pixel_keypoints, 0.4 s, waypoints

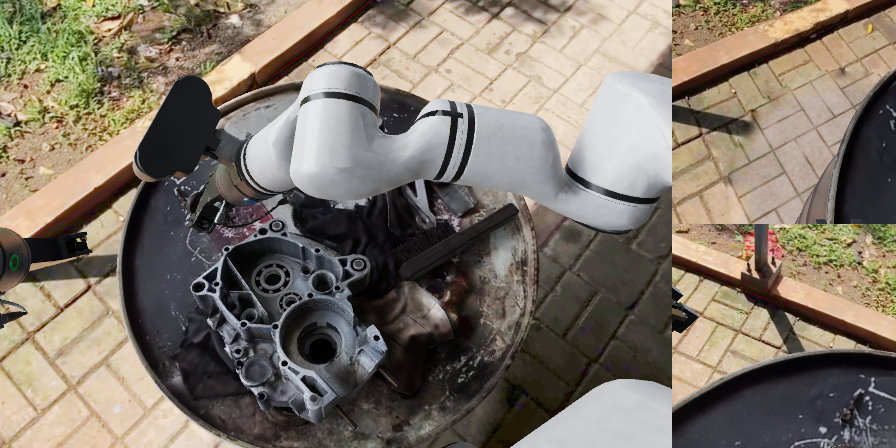R -170 -25 620, -52 15 84, 31 -89 35, 38. L -308 33 558, -13 3 99, 95 -27 14, 19. Camera 644, 0 -46 -89

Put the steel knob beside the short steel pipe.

R375473535336515531353469524 L178549500252535501213551500
